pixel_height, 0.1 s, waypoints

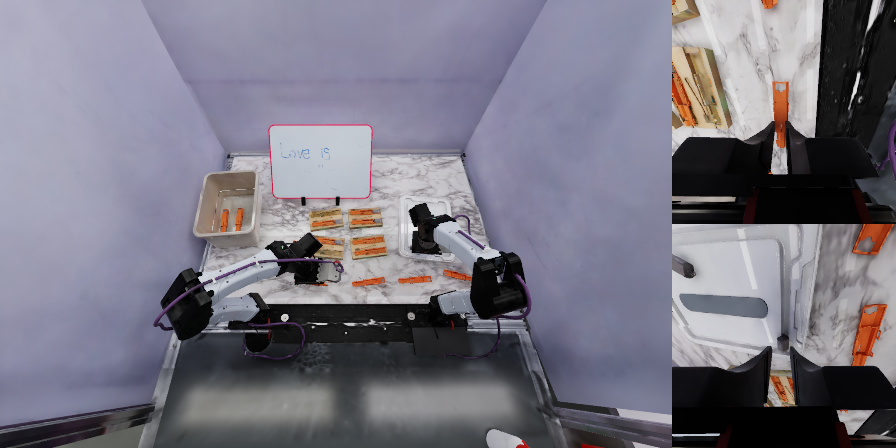R 304 904 421, 31 93 20, -11 25 -96, 30. L -89 898 287, 41 91 -3, -10 1 -100, 18. Camera 957, 0 87 49, 100 0 0

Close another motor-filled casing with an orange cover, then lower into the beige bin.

R417247041499501500499 L322243095498500501482
